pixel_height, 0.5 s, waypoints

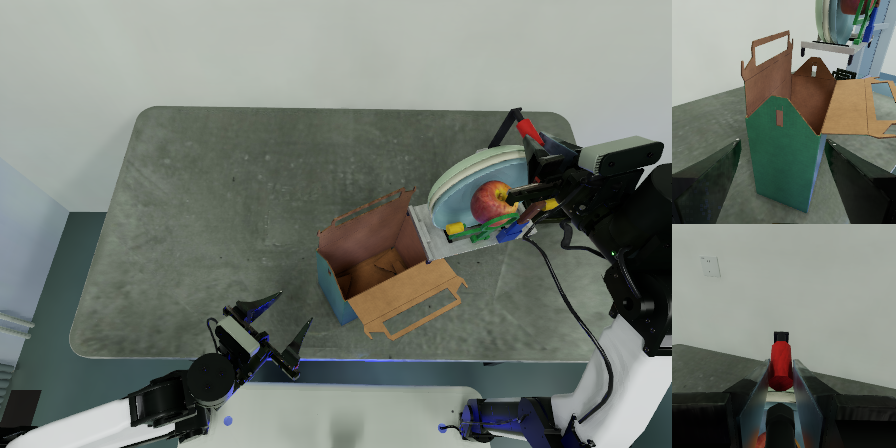R 273 412 326, -26 22 94, 96 0 26, 18. L -66 680 165, 63 21 74, 76 0 -65, 69. Camera 959, 1 90 44, 100 -2 0

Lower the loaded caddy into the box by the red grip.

R430160542501477499482 L292310279500500500501
